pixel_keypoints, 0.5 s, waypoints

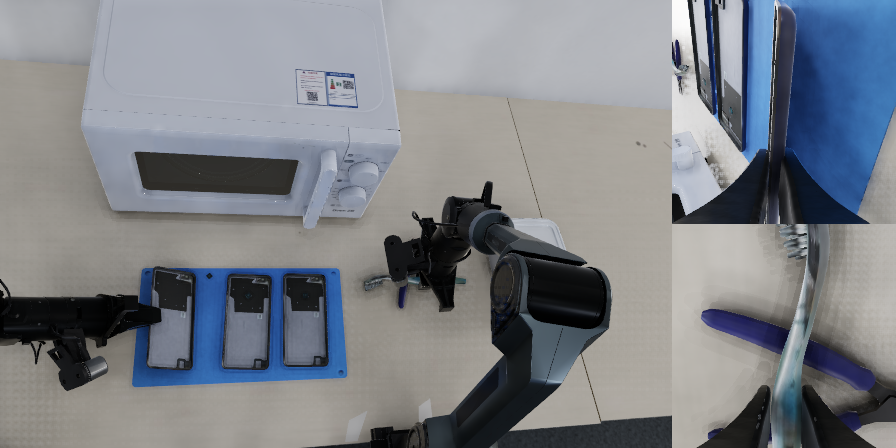R 156 99 945, -13 49 86, -12 -87 47, 15. L -279 141 803, 69 11 72, -70 34 62, 6. Camera 867, 21 -42 -88

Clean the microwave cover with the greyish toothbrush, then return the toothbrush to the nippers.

R607544503588596506585580498 L234641500314642497320637502
